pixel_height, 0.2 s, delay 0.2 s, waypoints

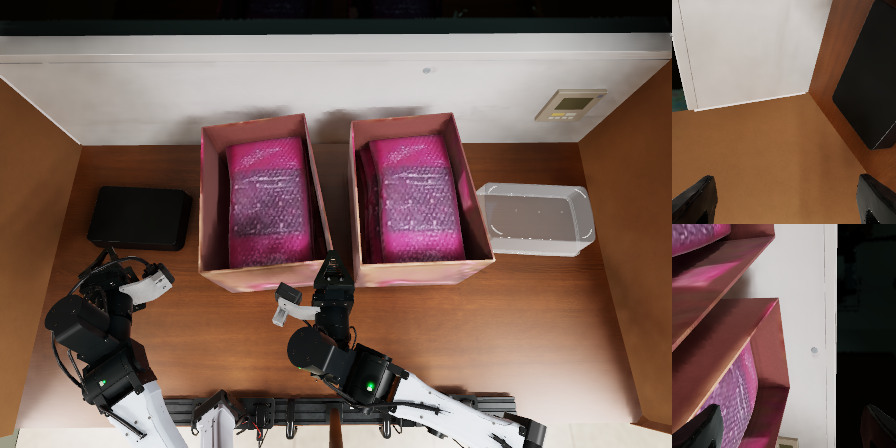R -8 688 161, -2 21 98, 9 -97 21, 61. L -419 718 171, -32 42 85, 15 91 -39, 62. Camera 1064, 0 94 33, 100 0 0

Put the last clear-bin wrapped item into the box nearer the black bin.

R332270365499497495501 L118263346500500500499
